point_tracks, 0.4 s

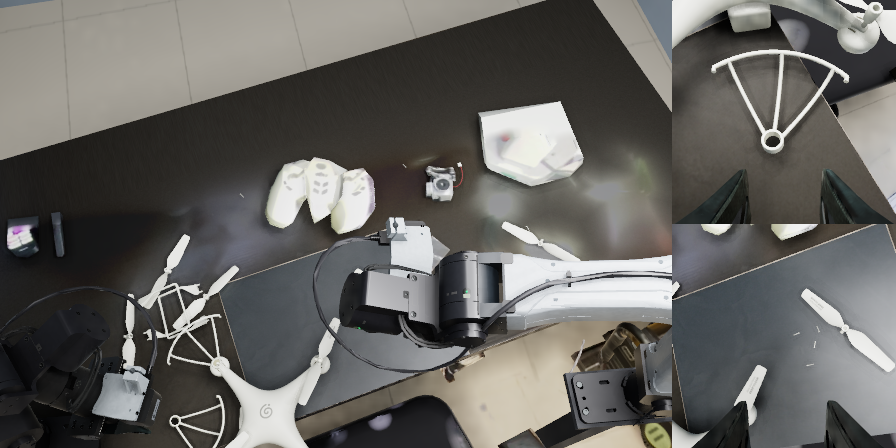R 60 94 878, -27 -2 96, 96 1 27, 37. L -263 263 920, 59 47 66, -15 86 -48, 37. Camera 1010, -1 -43 -90
0: (416.9, 308.5, 0.762)
1: (361.1, 295.9, 0.870)
2: (402.3, 295.0, 0.885)
10: (71.3, 387.6, 0.842)
11: (139.1, 435.6, 0.907)
12: (151.1, 394.4, 0.934)

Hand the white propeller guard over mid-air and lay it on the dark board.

0: (417.0, 308.7, 0.762)
1: (361.6, 295.9, 0.870)
2: (401.8, 295.0, 0.885)
10: (81.9, 389.7, 0.869)
11: (149.1, 433.0, 0.935)
12: (158.7, 398.0, 0.959)
